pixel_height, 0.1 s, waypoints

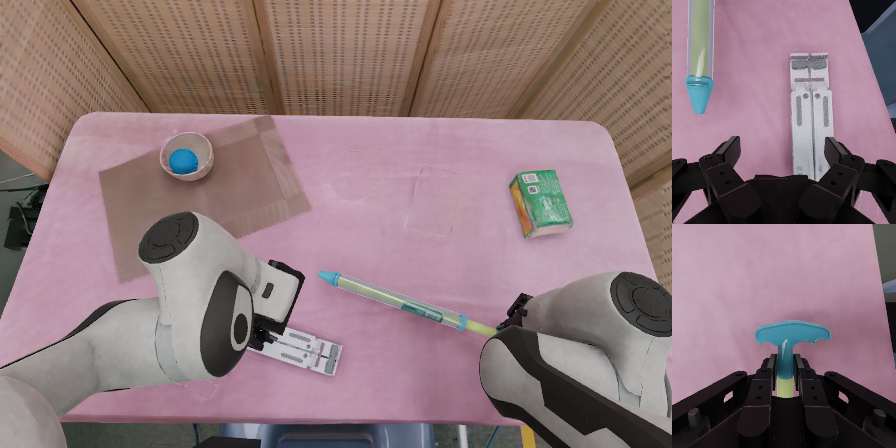R 323 690 53, 1 100 -2, -33 -2 -94, 17. L -96 666 90, 24 96 -11, -33 -3 -94, 85. Camera 762, 1 93 37, 100 -1 0

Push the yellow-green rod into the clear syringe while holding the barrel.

R542348081501489500483 L266338093503496500500
